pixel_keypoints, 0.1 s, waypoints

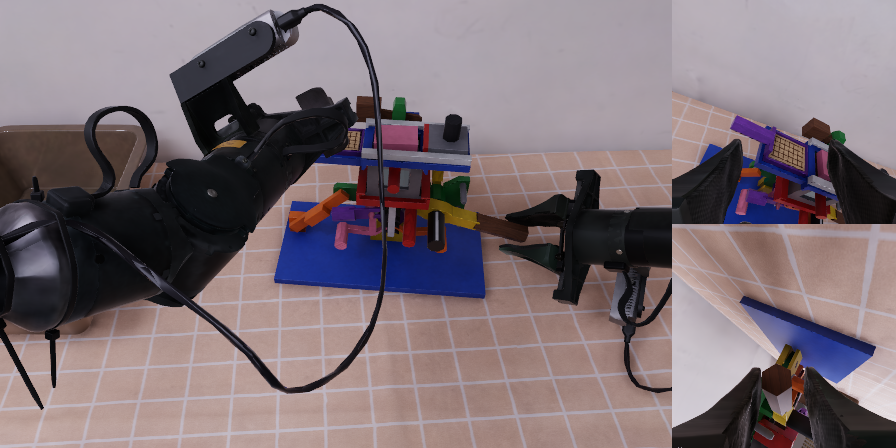R 207 14 637, -67 -1 74, -26 94 -23, 28. L -34 -92 516, 24 -43 87, 84 -36 -41, 61. Camera 543, -3 -68 -73

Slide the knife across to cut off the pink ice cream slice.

R803522489694491491687545495 L393377521479292518415348516
